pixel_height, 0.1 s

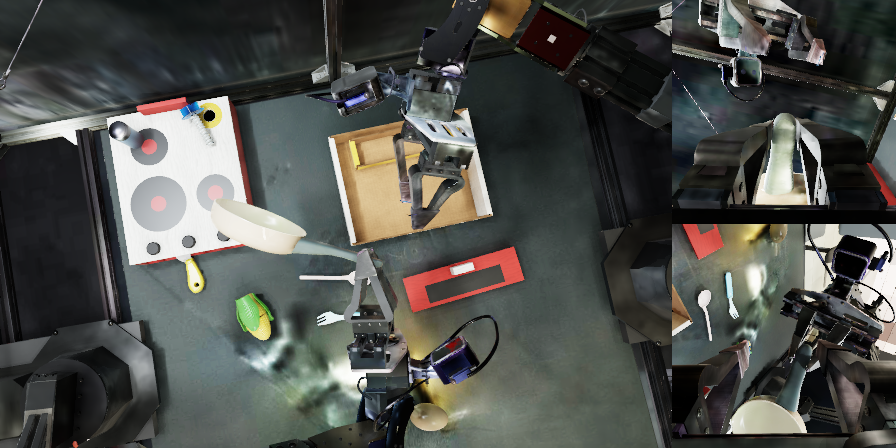R 89 515 57, -19 54 -82, 5 -83 -56, 53. L 38 525 -1, -6 -12 99, 19 97 13, 15. Camera 767, 0 100 7, 100 0 0

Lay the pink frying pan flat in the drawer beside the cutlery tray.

R391207260489519496501 L380258251515497490485
